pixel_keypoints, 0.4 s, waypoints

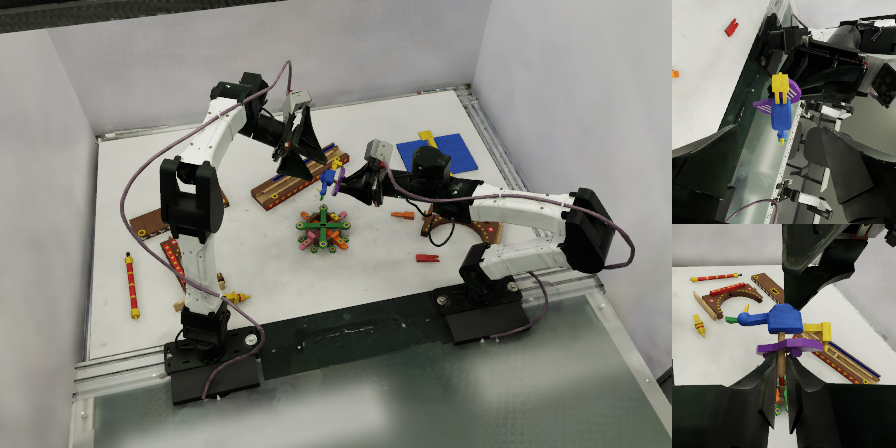R 18 -83 1203, -97 -16 20, 23 -88 41, 7. L -44 -124 1192, 90 34 26, 37 -31 -88, 85. Camera 1148, 0 -62 -78

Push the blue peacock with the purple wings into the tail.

R563454500507449502510437500 L424372483487387487470417483
